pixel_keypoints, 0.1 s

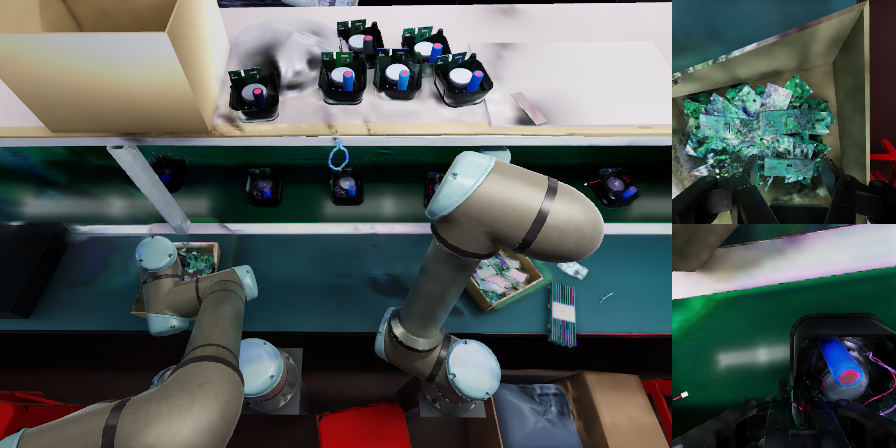R 406 -116 1193, 7 14 99, -99 -12 9, 15. L -451 177 1018, -28 38 88, -26 85 -45, 67. Camera 1038, -2 -50 -86

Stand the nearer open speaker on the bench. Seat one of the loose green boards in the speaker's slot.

R634433507631450505617447506 L334579506333616507346576503
